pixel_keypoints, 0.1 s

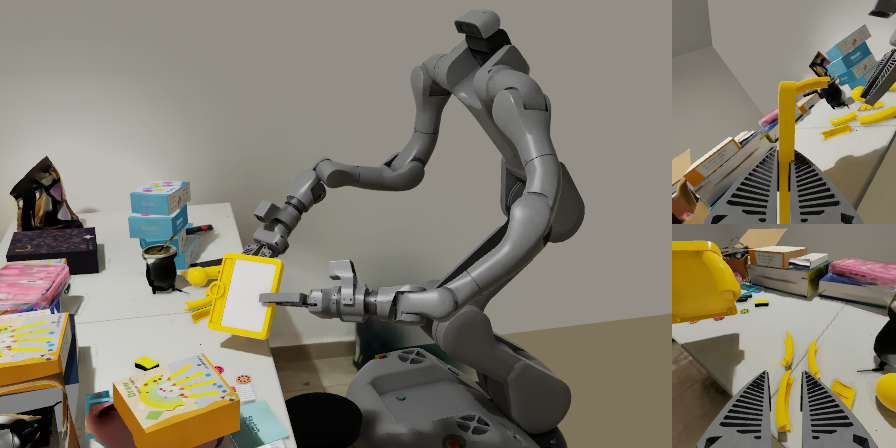R -252 143 1967, -53 75 -40, -76 -21 62, 42. L -160 173 1710, -96 0 27, 26 27 93, 13. Base. Camera 881, 0 -94 -34

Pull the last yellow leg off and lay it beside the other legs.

R432513492420566483399558481 L481614500433612496430611504 B500500500
